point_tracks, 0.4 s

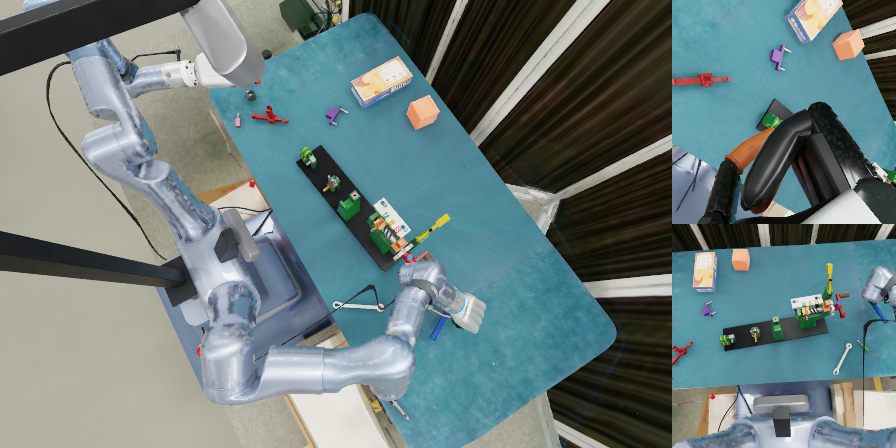R 324 209 919, 7 -38 92, 89 45 12, 11, tips -33 97 108, -57 108 137, -43 77 79, -57 76 66, -73 78 56. L -210 -365 862, 57 13 81, 81 9 -59, 11, tips 11 97 113, 35 115 139, 30 83 80, 44 81 69, 59 84 56. Camera 1051, 0 -24 -97
0: (466.6, 329.0, 0.808)
1: (449.0, 297.5, 0.917)
2: (458.6, 302.3, 0.921)
3: (-0.033, 0.097, 0.108)
4: (-0.057, 0.108, 0.137)
5: (-0.043, 0.077, 0.079)
6: (-0.057, 0.076, 0.066)
7: (-0.073, 0.078, 0.056)
10: (214.3, 57.8, 0.765)
11: (258.6, 81.7, 0.853)
12: (250.7, 83.6, 0.871)
13: (0.011, 0.097, 0.113)
14: (0.035, 0.115, 0.139)
15: (0.030, 0.083, 0.080)
16: (0.044, 0.081, 0.069)
17: (0.059, 0.084, 0.056)

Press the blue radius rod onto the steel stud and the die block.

0: (450.5, 325.7, 0.780)
1: (442.4, 288.4, 0.878)
2: (447.5, 292.7, 0.883)
3: (-0.033, 0.097, 0.109)
10: (214.3, 57.8, 0.765)
11: (259.4, 81.5, 0.851)
12: (250.1, 83.8, 0.872)
13: (0.011, 0.098, 0.112)
14: (0.034, 0.115, 0.139)
